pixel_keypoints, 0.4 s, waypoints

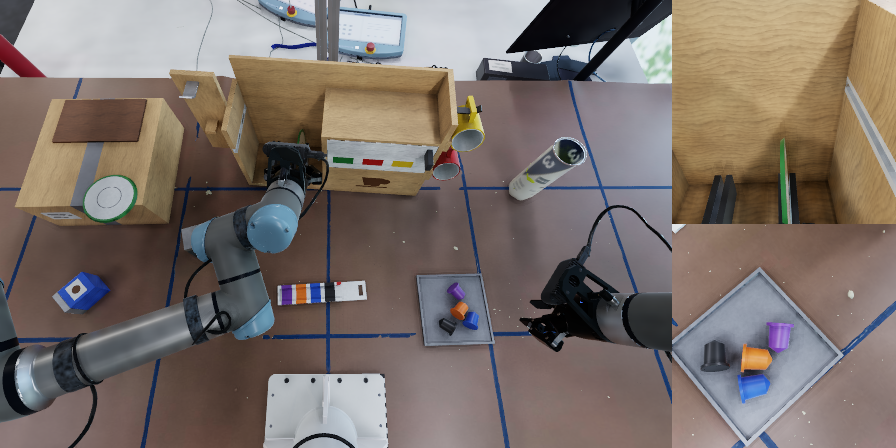R 400 182 642, -15 23 96, 64 -71 28, 43. L -93 -148 778, 4 -52 85, 100 8 0, 17. Camera 811, 2 -34 -94

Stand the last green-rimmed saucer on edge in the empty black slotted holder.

R748637500688649501701617499 L416488419433450434412442415
